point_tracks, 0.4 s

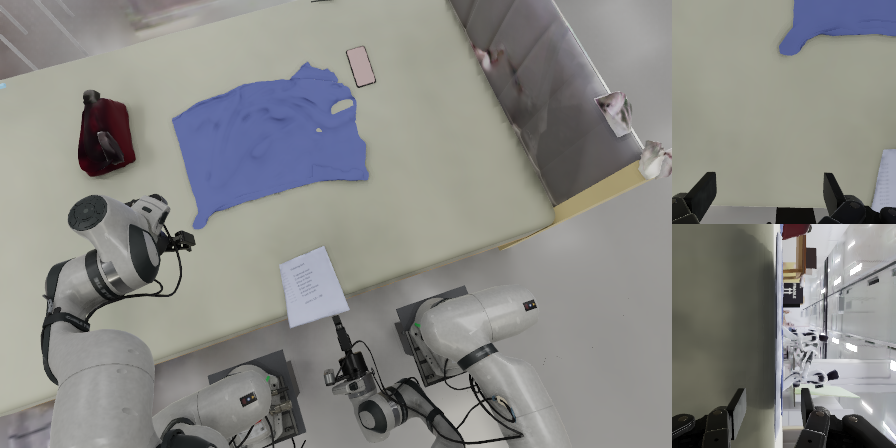R 2 295 1187, -35 -91 24, 1 -25 -97, 51. L -421 78 987, 1 27 96, 95 -31 8, 89. Camera 1226, 0 -27 -96
0: (350.3, 357.2, 1.158)
1: (336.5, 319.1, 1.221)
2: (336.7, 318.8, 1.153)
10: (150.9, 243.7, 0.872)
11: (193.4, 247.4, 0.992)
12: (151.9, 261.0, 0.982)

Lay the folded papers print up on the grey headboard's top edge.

0: (347.0, 347.5, 1.165)
1: (332.9, 310.4, 1.228)
2: (332.8, 309.3, 1.161)
